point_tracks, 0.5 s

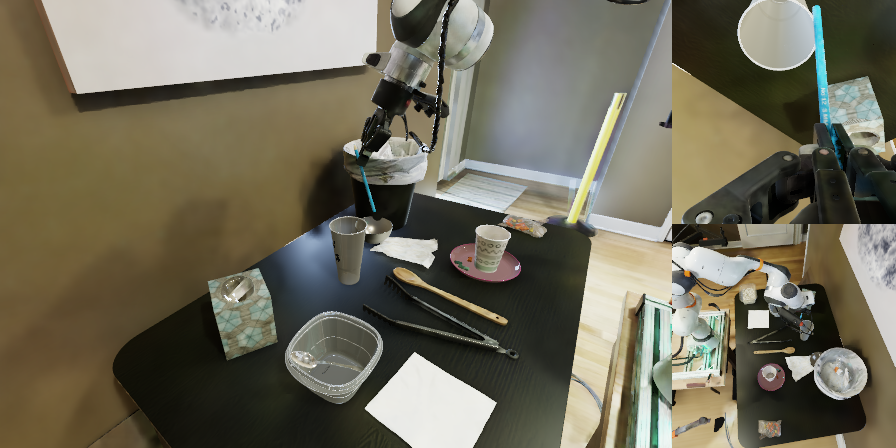R 57 -142 714, -41 82 39, 11 47 -88, 7. Camera 566, -3 -88 -47
0: (388.0, 106.9, 0.667)
1: (361.0, 157.7, 0.725)
2: (363.2, 161.2, 0.702)

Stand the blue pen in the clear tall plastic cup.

0: (390.4, 112.3, 0.699)
1: (361.3, 159.4, 0.752)
2: (362.9, 162.0, 0.734)
